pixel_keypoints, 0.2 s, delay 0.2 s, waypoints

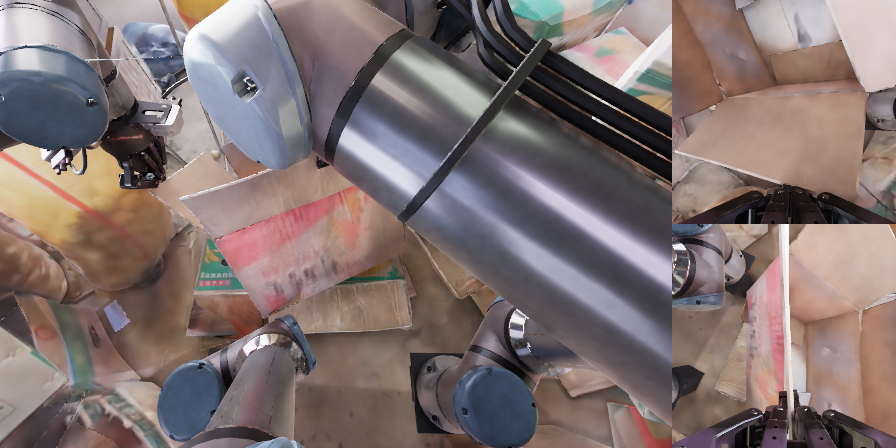R -23 -110 456, -2 48 88, -42 -80 43, 5. L -326 -73 515, -9 50 86, 2 87 -50, 0. Camera 941, -2 -43 -90

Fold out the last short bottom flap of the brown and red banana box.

R484306499488408502484395497 L315344478346430485349420479
